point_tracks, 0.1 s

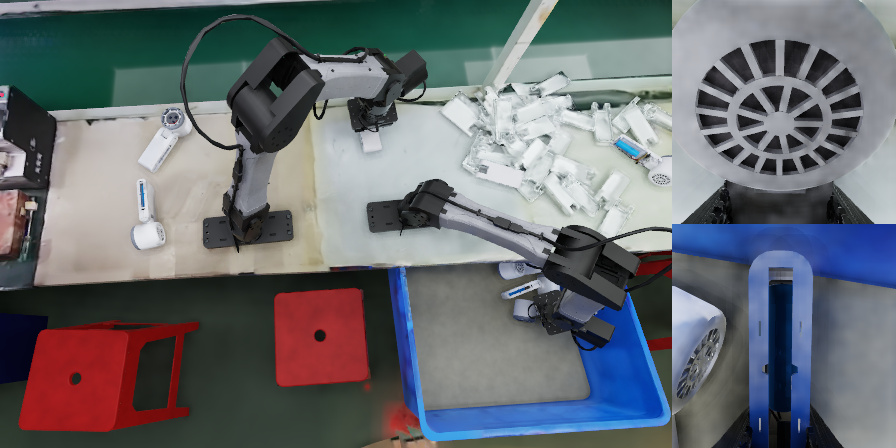R 581 237 1066, 34 15 93, 29 92 -25, 20. L 75 -244 932, -6 3 100, 98 -20 7, 41. Camera 859, 0 -28 -96
0: (556.2, 313.4, 0.955)
1: (544.8, 303.4, 1.071)
2: (551.1, 317.8, 1.061)
10: (375.3, 105.7, 0.812)
11: (379.3, 120.0, 0.934)
12: (354.7, 124.6, 0.930)

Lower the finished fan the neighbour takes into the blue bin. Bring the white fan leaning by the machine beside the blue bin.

0: (552.7, 309.7, 0.960)
1: (540.7, 305.0, 1.076)
2: (543.7, 312.1, 1.070)
10: (375.2, 105.7, 0.812)
11: (371.1, 121.6, 0.933)
12: (363.0, 123.1, 0.931)
